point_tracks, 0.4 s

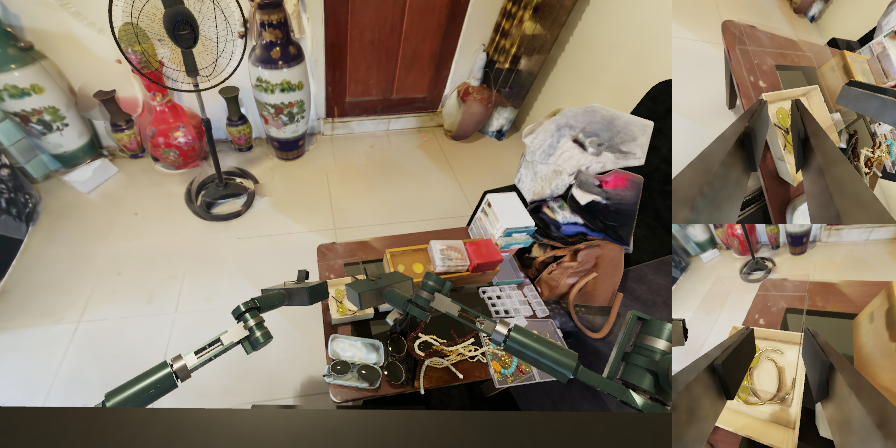R 71 154 911, -34 -9 94, 93 -18 32, 38. L -45 173 904, 52 -2 85, 84 -14 -52, 17. Base. Camera 914, 0 -62 -79
0: (380.9, 290.1, 0.799)
1: (351.7, 280.6, 0.902)
2: (370.2, 275.9, 0.920)
10: (293.1, 294.2, 0.802)
11: (325.6, 285.1, 0.895)
12: (314.8, 285.6, 0.914)
base: (0.000, 0.000, 0.000)

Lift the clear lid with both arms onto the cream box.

0: (382.2, 295.0, 0.791)
1: (352.8, 284.9, 0.894)
2: (371.0, 280.1, 0.912)
10: (293.9, 299.3, 0.794)
11: (326.4, 289.5, 0.887)
12: (316.0, 290.0, 0.906)
